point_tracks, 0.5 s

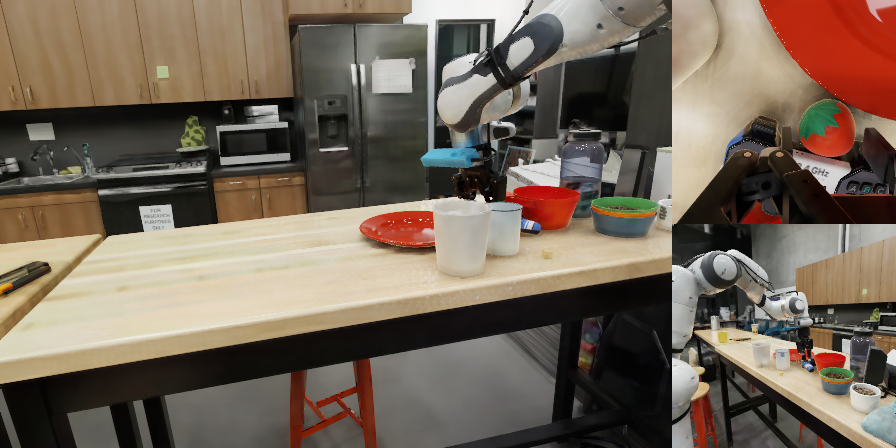R 337 -22 956, 24 93 29, -45 -16 88, 55. Camera 307, -6 -96 -28
0: (475.4, 163.8, 0.921)
1: (495.9, 216.8, 0.923)
2: (471.0, 212.3, 0.989)

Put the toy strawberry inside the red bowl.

0: (473.7, 172.4, 0.930)
1: (487.6, 223.4, 0.948)
2: (476.0, 221.2, 0.979)
